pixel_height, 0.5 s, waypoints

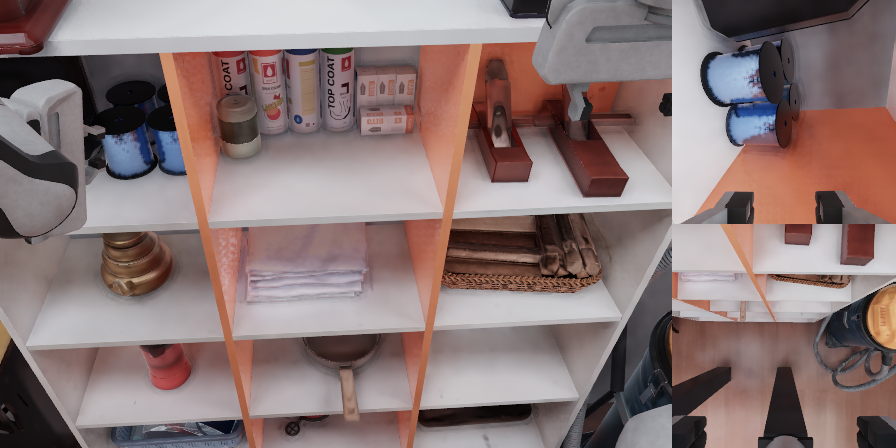R 281 287 485, 0 100 1, 100 -1 7, 78. L -335 451 652, 40 32 86, 16 -95 28, 33. Camera 907, 0 67 74, 100 1 0

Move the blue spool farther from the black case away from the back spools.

L116145427503493498499
